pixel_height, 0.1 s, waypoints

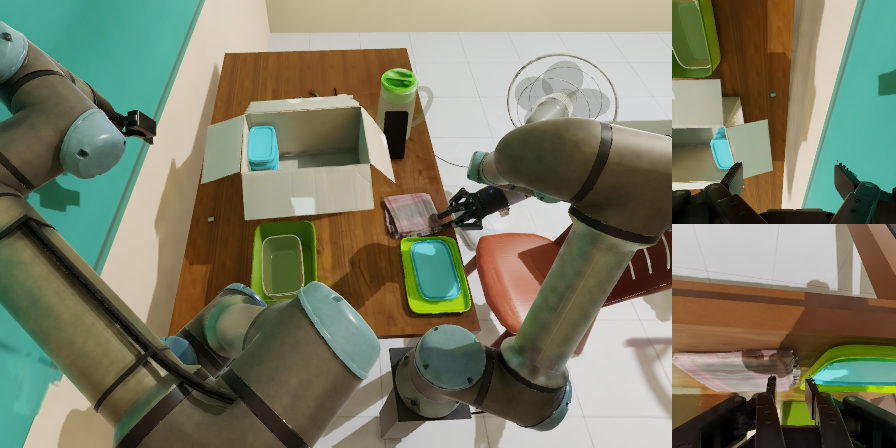R 308 905 631, -82 56 -13, 16 0 -99, 31. L -399 514 547, -5 88 48, -100 -1 -8, 88. Camera 950, 0 83 56, 100 0 0

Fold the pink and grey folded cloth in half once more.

R443222037500500500499
